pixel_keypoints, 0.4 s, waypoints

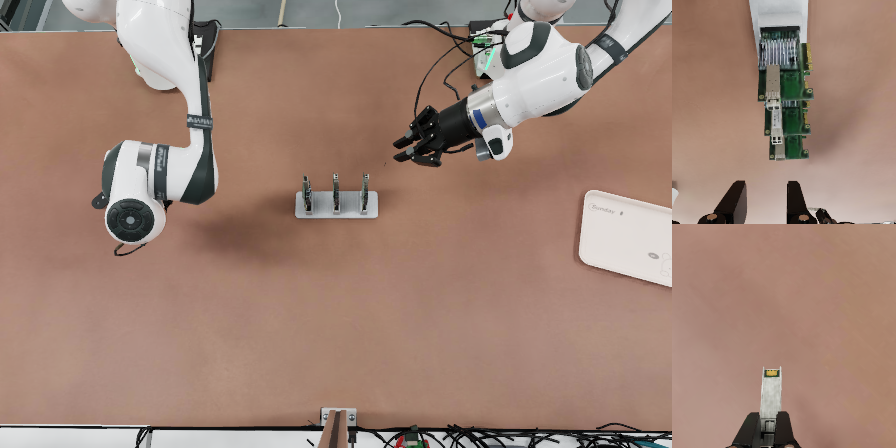R -444 -15 966, -33 -3 94, 65 -73 21, 13. L 138 -156 851, -69 25 68, -2 93 -36, 28. Camera 1042, -2 -33 -94

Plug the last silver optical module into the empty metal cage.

R326467477334481486340471483 L612357507566408510564379509
